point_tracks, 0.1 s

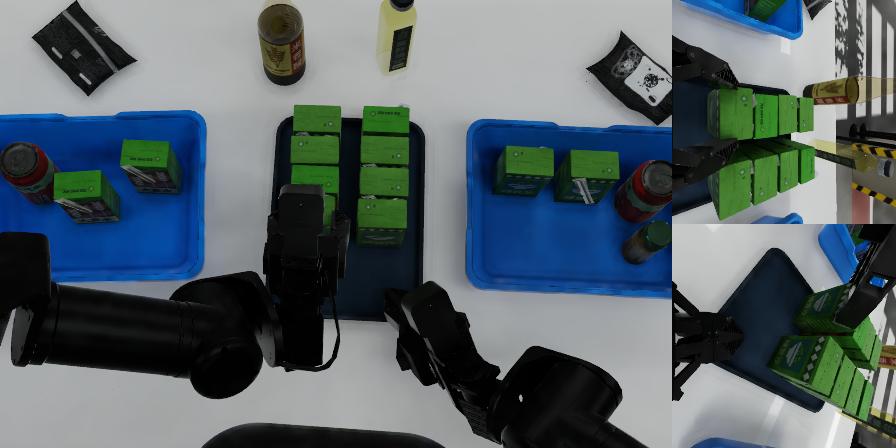R 75 100 1177, -38 -39 84, 84 -52 15, 0. L -33 -14 1128, 3 -48 88, 100 4 -1, 56. Camera 1176, 0 -28 -96
0: (433.7, 341.9, 1.076)
1: (385.4, 301.1, 1.175)
2: (397.6, 293.3, 1.178)
10: (304.7, 260.7, 1.023)
11: (339.7, 214.5, 1.127)
12: (281.4, 211.9, 1.128)

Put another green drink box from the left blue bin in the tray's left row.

0: (435.6, 346.8, 1.081)
1: (387.9, 307.2, 1.181)
2: (400.1, 299.4, 1.184)
10: (305.5, 260.5, 1.032)
11: (336.0, 214.0, 1.137)
12: (286.8, 212.1, 1.138)
